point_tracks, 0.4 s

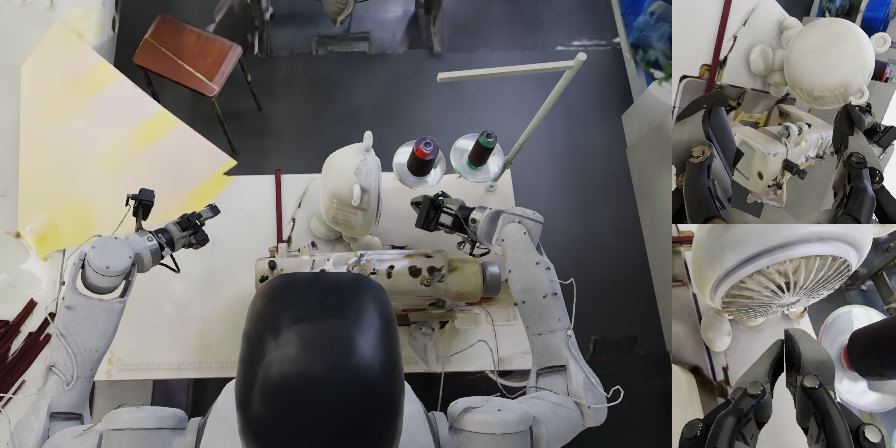R 176 -44 1239, -78 -28 56, 30 -95 -5, 0. L -274 -7 1189, 59 -35 72, 48 -57 -67, 72. Camera 1394, 0 -31 -95
0: (462.7, 218.7, 1.171)
1: (412.8, 208.5, 1.239)
2: (415.6, 200.0, 1.238)
10: (163.0, 241.8, 1.102)
11: (215.8, 208.4, 1.158)
12: (201.8, 232.9, 1.220)

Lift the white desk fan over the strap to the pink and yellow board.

0: (457.2, 218.6, 1.187)
1: (408.4, 213.2, 1.259)
2: (410.1, 204.6, 1.258)
10: (188.4, 235.4, 1.133)
11: (237.0, 202.1, 1.193)
12: (226.0, 230.6, 1.249)
